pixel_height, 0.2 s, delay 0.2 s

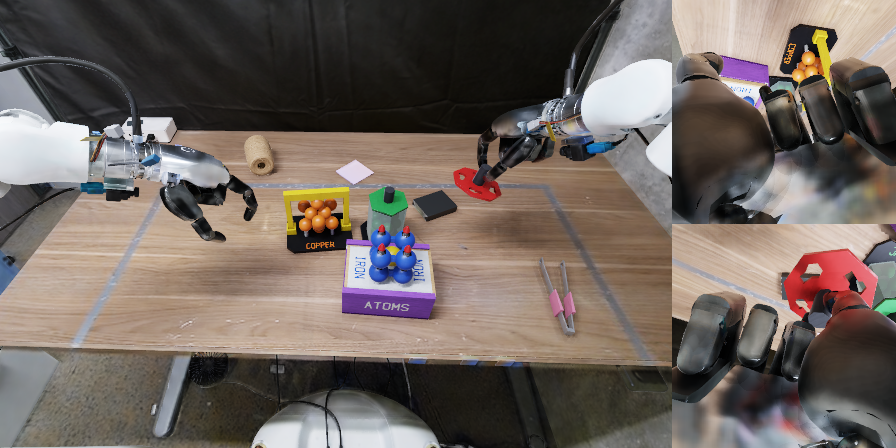R 273 416 517, -22 97 -2, -16 -6 -99, 17, tips -19 -147 238, -19 -175 239, -3 -138 146, 20 -138 142, 36 -148 131. L -177 431 400, 28 94 -19, 58 -1 82, 47, tips -33 139 231, -33 194 232, -6 148 137, 11 154 131, 27 162 117. Camera 631, -1 73 68, 100 1 0

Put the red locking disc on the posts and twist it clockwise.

R480171226502485508483t500500500i500500500m500500500 L201226193499499500503t500501500i500499500m500500500r500500500
